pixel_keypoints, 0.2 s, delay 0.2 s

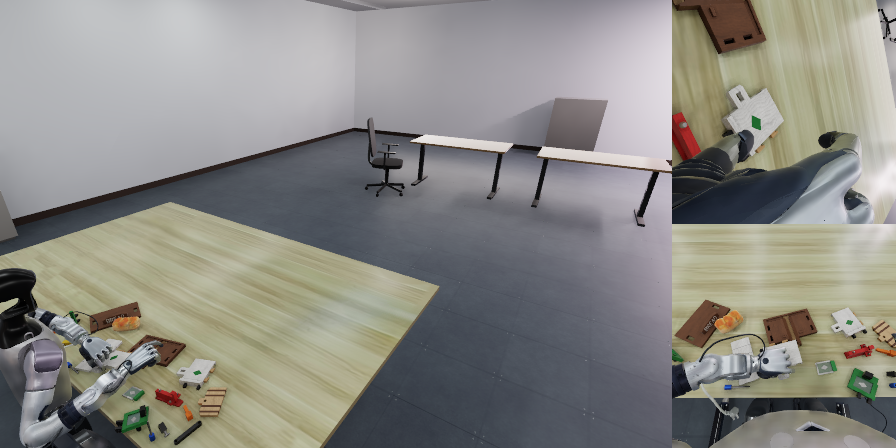R -604 437 1218, 16 25 95, 54 -83 13, 46, tips -1 66 137, 1 126 134, -11 81 86, -26 81 86, -39 85 77. L -888 539 1361, 8 97 22, 93 1 -38, 34, tips 1 73 135, 1 122 135, 12 82 88, 27 82 88, 40 86 79. Camera 1109, 0 -91 -41

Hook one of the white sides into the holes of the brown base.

R297699500317705501326683499t500499500i500500500 L261649528271693514268695502
